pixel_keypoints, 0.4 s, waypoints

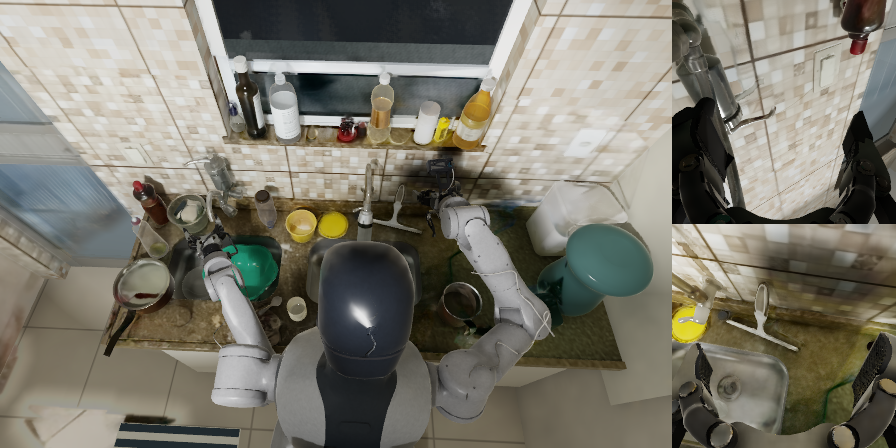R 293 -103 1168, -9 -41 91, 99 -11 5, 121. L -444 -2 1266, -47 -72 52, -88 38 -27, 95. Camera 1286, 0 -51 -86

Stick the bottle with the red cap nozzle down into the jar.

L365539527331531515355500525
